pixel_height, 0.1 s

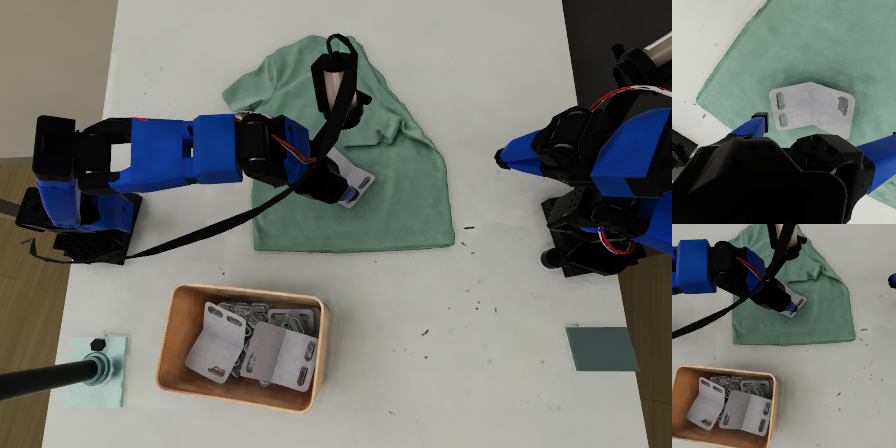R 144 364 164, -61 74 30, 63 67 -38, 1. L -25 438 156, 45 89 5, -66 30 68, 91. Camera 498, -7 97 24, 100 7 0

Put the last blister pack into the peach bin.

R503149134500500500499 L348189041500500504499
